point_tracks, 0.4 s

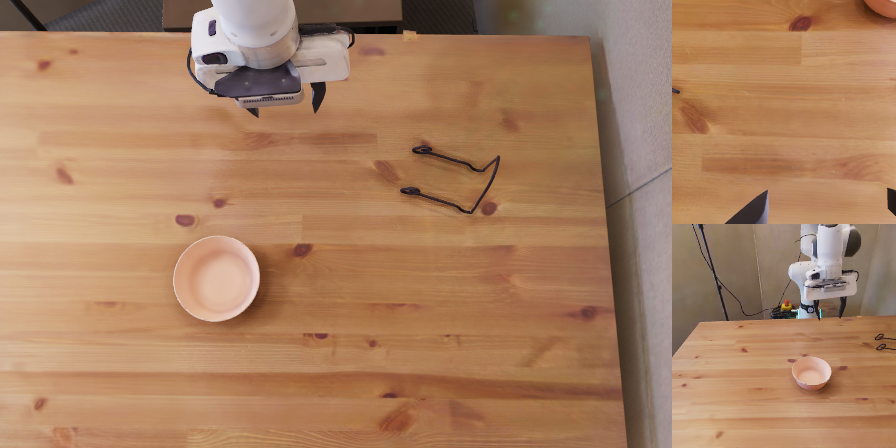R -76 -174 908, 9 34 94, -100 8 6, 84. Camera 954, -1 -23 -97
0: (269.6, 58.3, 0.795)
1: (319.6, 103.2, 0.904)
2: (250.1, 109.3, 0.911)

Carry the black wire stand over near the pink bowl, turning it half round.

0: (311.8, 64.4, 0.763)
1: (356.0, 99.3, 0.878)
2: (287.3, 122.9, 0.875)
